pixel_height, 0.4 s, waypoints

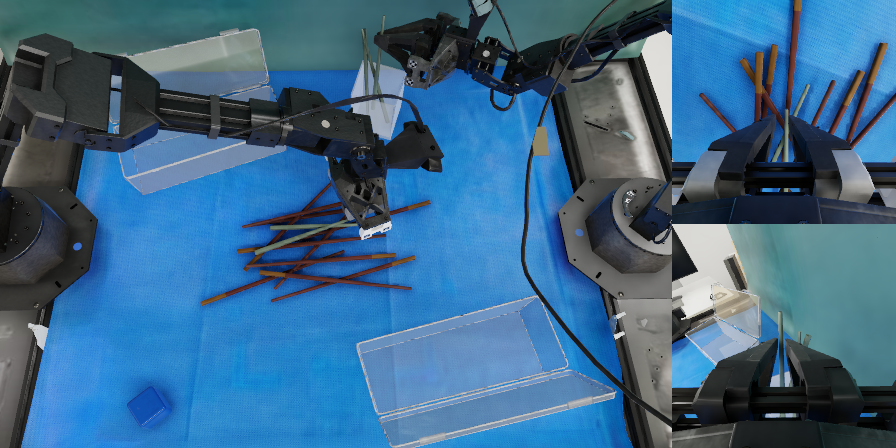R 82 625 606, -91 7 40, 41 26 87, 3. L 37 754 371, 2 100 2, 36 1 -93, 12. Camera 798, 1 91 42, 100 -1 0

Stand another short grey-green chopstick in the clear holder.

R385053147497500496516 L356208053500500498499
